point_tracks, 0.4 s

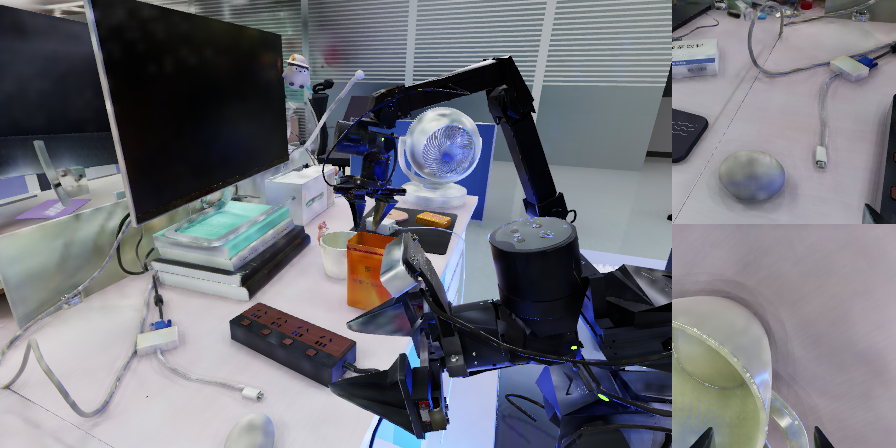R 64 4 805, -12 95 28, 89 -2 46, 40. L 16 126 370, -93 23 28, 19 -34 92, 86. Camera 377, 0 -94 -35
0: (375.4, 168.7, 0.771)
1: (354.1, 226.0, 0.791)
2: (378.6, 225.4, 0.818)
10: (482.0, 336.6, 0.337)
11: (359.7, 323.1, 0.419)
12: (342.5, 396.2, 0.321)

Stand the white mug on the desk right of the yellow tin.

0: (372.8, 184.1, 0.778)
1: (351.6, 240.5, 0.798)
2: (375.9, 239.5, 0.826)
10: (482.2, 336.7, 0.337)
11: (359.9, 322.8, 0.419)
12: (342.6, 396.8, 0.321)
